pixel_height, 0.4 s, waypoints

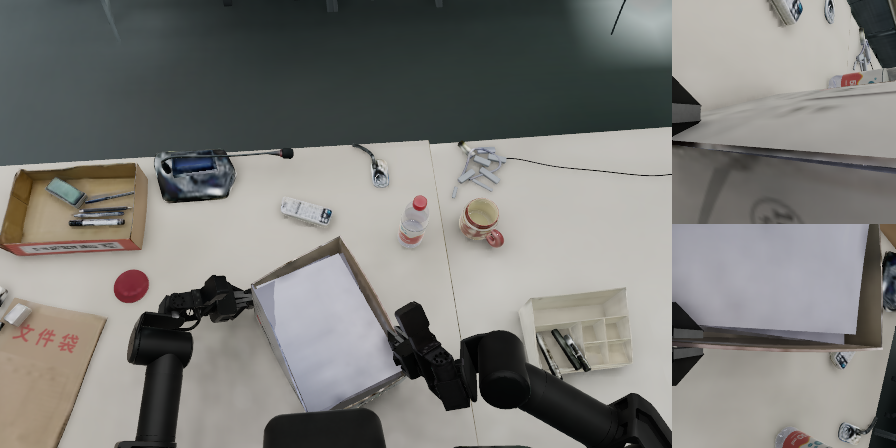R 107 1115 224, -34 78 52, 86 4 51, 7. L -206 1264 346, 81 53 25, 29 2 -96, 0. Camera 1325, -1 92 39, 100 2 0

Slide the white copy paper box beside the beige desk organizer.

R402331209502501498496 L263304056499502498500
